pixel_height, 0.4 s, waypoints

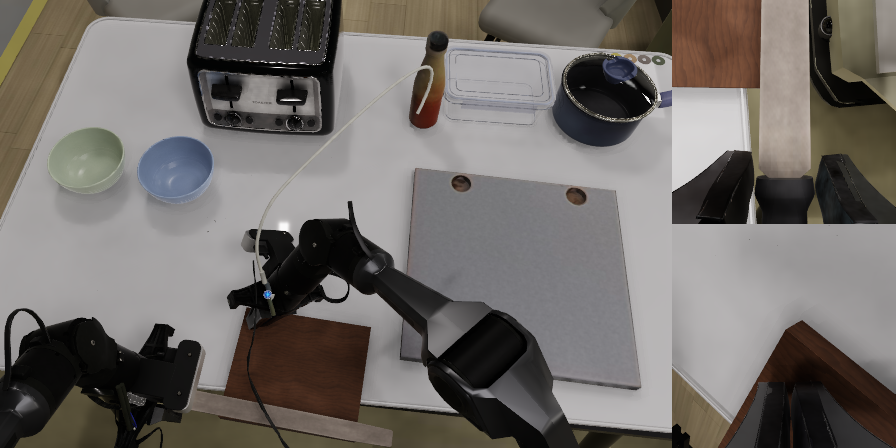R -116 830 302, -51 84 -19, 79 54 29, 0. L -213 781 173, 29 96 -1, -17 4 -98, 29. Camera 866, 0 87 49, 100 0 0

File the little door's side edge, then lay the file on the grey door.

R263333011494498497500 L178393078504497509471
